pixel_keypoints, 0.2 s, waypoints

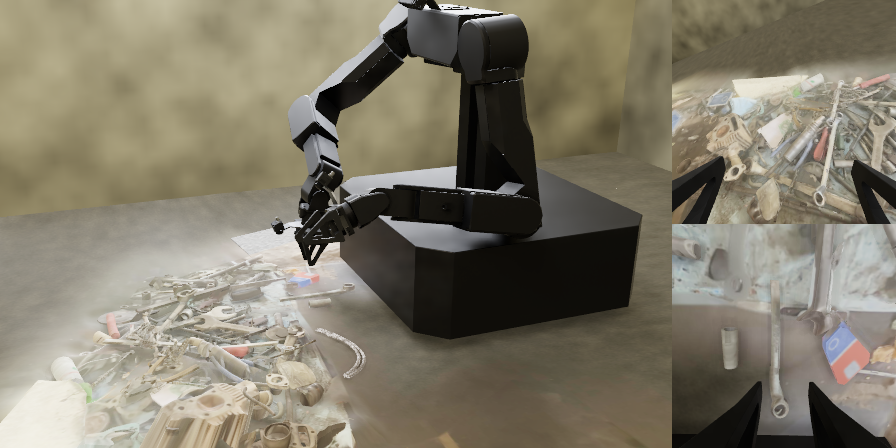R -68 88 2013, -9 95 31, -35 -32 88, 37. L -64 29 1630, -87 45 -19, -22 -2 97, 99. Camera 876, 0 -94 -34

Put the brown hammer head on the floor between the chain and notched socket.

R469474513467546510460533513 L519481498
